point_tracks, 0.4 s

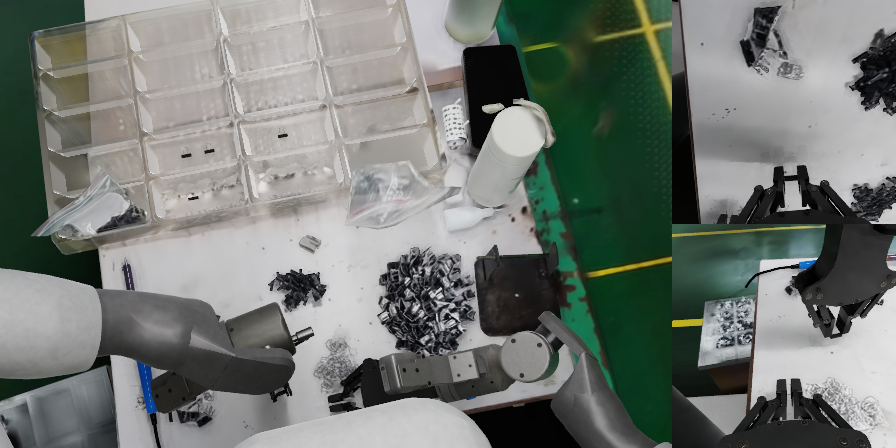R 0 230 1072, -91 27 32, -18 -94 29, 5. L -81 189 1081, 0 28 96, -37 -89 26, 13. Camera 1117, 0 -28 -96
0: (423.9, 383.6, 1.033)
1: (337.5, 413.2, 1.068)
2: (334.0, 393.8, 1.075)
10: (265.4, 358.3, 0.966)
11: (268.8, 358.2, 1.085)
12: (277.5, 382.0, 1.077)

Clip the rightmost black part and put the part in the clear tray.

0: (367.9, 371.8, 1.027)
1: (282.6, 401.6, 1.060)
2: (279.7, 386.0, 1.066)
10: (241.9, 385.4, 0.948)
11: (250.4, 387.1, 1.066)
12: (253.4, 402.7, 1.060)
